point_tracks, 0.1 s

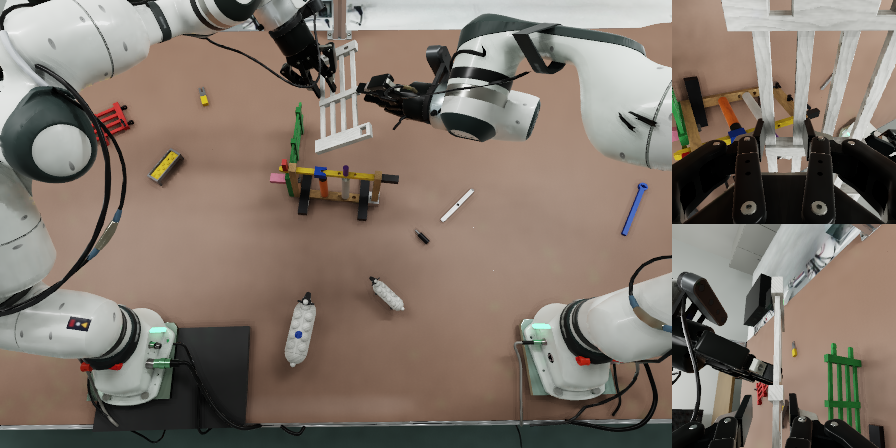R 66 -285 871, -76 -32 57, 50 28 82, 34. L -25 -312 930, 48 59 64, 86 -19 -47, 37. Camera 1055, 0 -34 -94
0: (414.2, 100.9, 0.803)
1: (360.6, 85.9, 0.849)
2: (371.5, 99.5, 0.893)
10: (297.3, 43.9, 0.852)
11: (335.9, 85.3, 0.916)
12: (315.1, 93.7, 0.943)

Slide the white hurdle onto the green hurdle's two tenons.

0: (405.4, 100.4, 0.817)
1: (353.1, 85.9, 0.862)
2: (364.2, 99.3, 0.907)
10: (297.3, 43.9, 0.852)
11: (329.0, 88.1, 0.925)
12: (321.7, 91.0, 0.934)
